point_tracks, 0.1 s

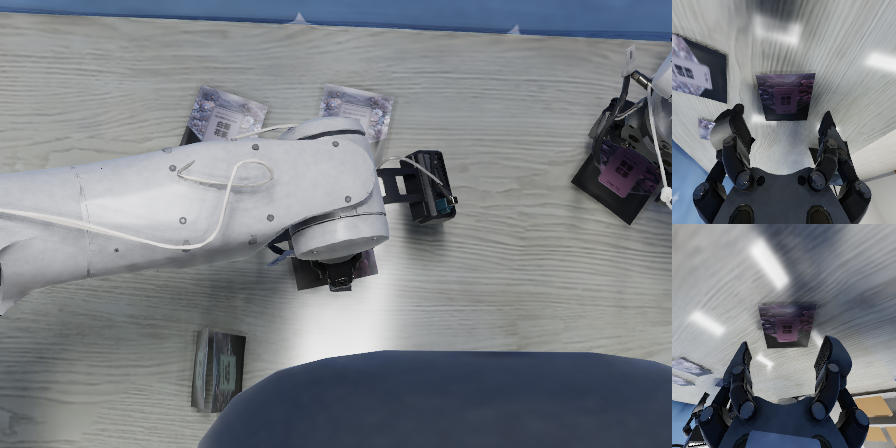R 313 -70 1014, -1 16 99, 80 59 -9, 92. L -5 16 1000, 0 17 99, 22 96 -16, 93. Camera 1030, 0 -17 -99
0: (673.9, 127.6, 0.896)
1: (589.1, 126.4, 1.019)
2: (677.2, 189.1, 1.009)
10: (330.5, 219.2, 0.882)
11: (343.0, 292.2, 0.991)
12: (319.0, 187.3, 1.010)

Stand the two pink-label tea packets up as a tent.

0: (676.0, 128.5, 0.896)
1: (591.6, 127.7, 1.020)
2: (681.8, 190.2, 1.008)
10: (333.8, 219.8, 0.882)
11: (345.8, 292.3, 0.991)
12: (322.2, 187.7, 1.009)
